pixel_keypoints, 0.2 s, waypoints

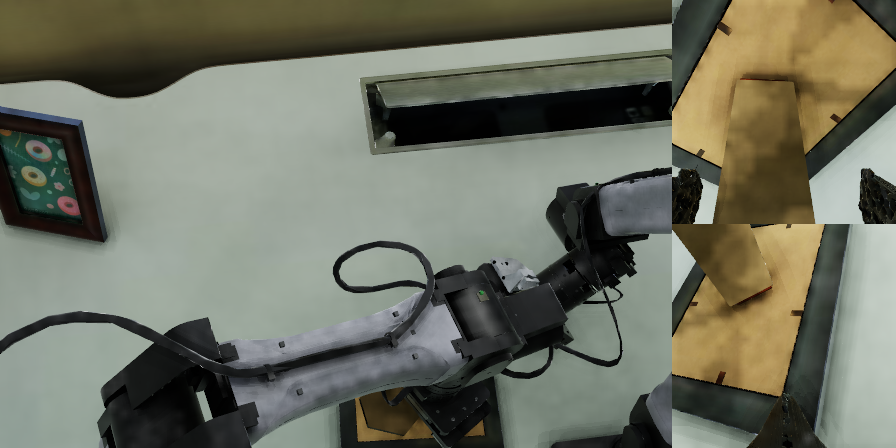R 186 144 850, -73 60 32, -27 -69 67, 0. L 94 194 767, -6 47 88, 63 71 -33, 78. Camera 855, 0 -43 -90

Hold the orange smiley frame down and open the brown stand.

R728589503653680507647661507 L596720526600817522542713519
